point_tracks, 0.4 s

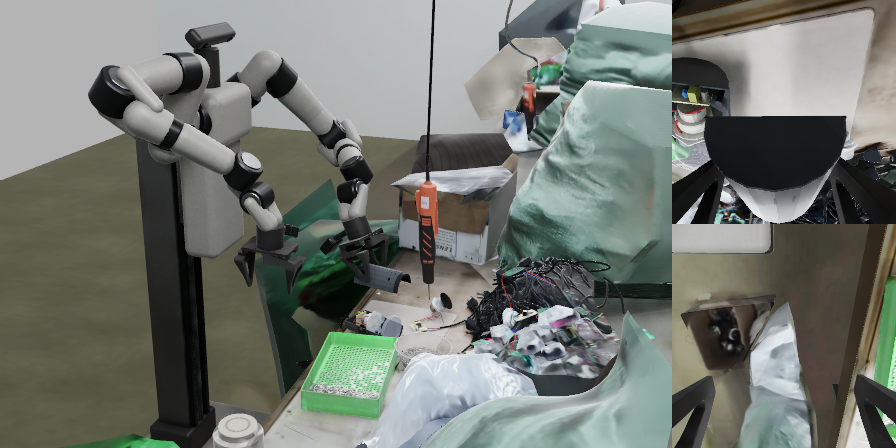R -138 127 1642, -3 93 37, 94 15 -29, 89. L 87 111 1799, 35 93 9, 54 -28 79, 67. Camera 832, 0 -94 -34
0: (270.2, 231.6, 1.598)
1: (246.4, 280.2, 1.658)
2: (294.3, 289.3, 1.626)
10: (355.8, 223.7, 1.788)
11: (383.3, 266.6, 1.833)
12: (364.1, 279.0, 1.764)

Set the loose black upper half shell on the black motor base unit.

0: (270.2, 231.6, 1.598)
1: (246.4, 280.2, 1.658)
2: (294.2, 289.3, 1.626)
10: (353.0, 226.4, 1.771)
11: (379.6, 271.3, 1.805)
12: (361.7, 281.3, 1.751)
